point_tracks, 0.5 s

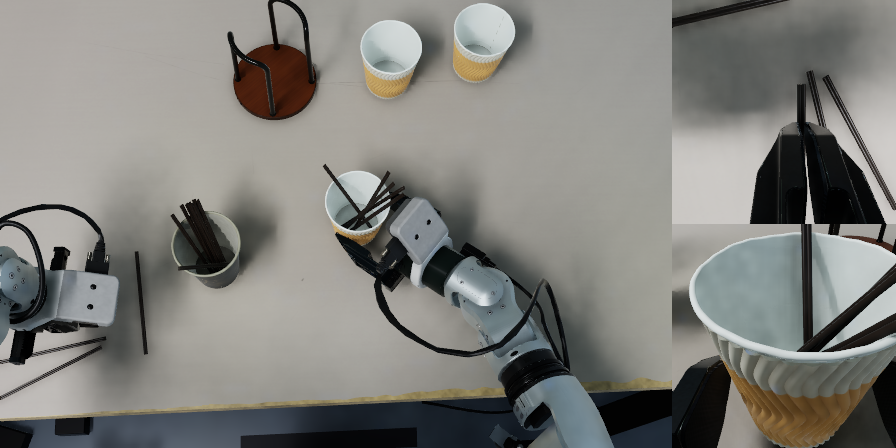R 29 -7 953, -75 -49 44, 63 -74 25, 62. L -284 107 912, 18 36 92, -5 93 -36, 3. Camera 939, 0 -32 -95
0: (448.0, 272.6, 0.900)
1: (339.3, 244.7, 0.943)
2: (384.2, 191.5, 0.963)
10: (14.8, 291.3, 0.802)
11: (71.7, 333.2, 0.908)
12: (75.0, 312.6, 0.916)

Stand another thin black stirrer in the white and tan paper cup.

0: (448.2, 272.5, 0.900)
1: (340.2, 243.7, 0.943)
2: (383.7, 192.2, 0.963)
10: (13.5, 286.4, 0.797)
11: (73.1, 325.1, 0.904)
12: (75.8, 307.0, 0.911)
